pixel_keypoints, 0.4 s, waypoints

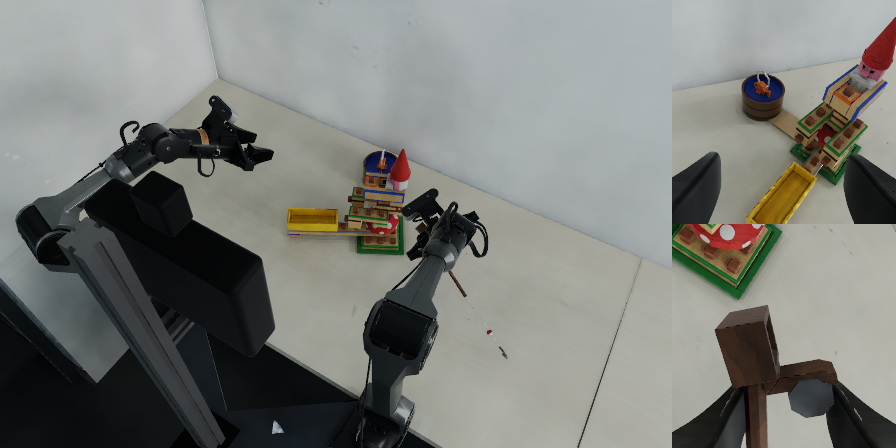R 220 31 1201, 5 11 99, 86 -52 1, 42. L -164 -165 1172, 73 -6 68, 57 60 -56, 64. Camera 1176, -1 -61 -79

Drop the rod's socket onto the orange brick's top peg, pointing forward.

R577509471566489472575488471 L373381500434401498413368501
